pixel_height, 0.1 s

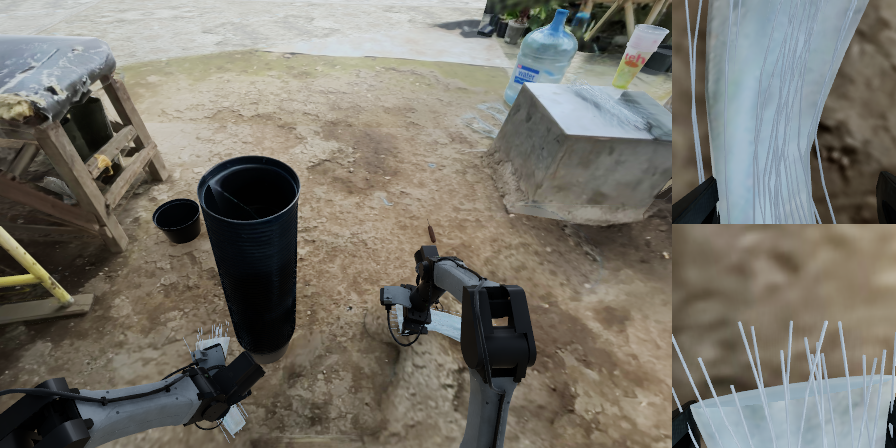R 214 847 472, -26 96 2, 8 0 100, 89. L -247 847 284, -23 87 44, 89 0 45, 74. Camera 861, 2 71 70, 100 -3 0

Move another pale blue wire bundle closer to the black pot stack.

R405318018499501499459 L222387018500500500460
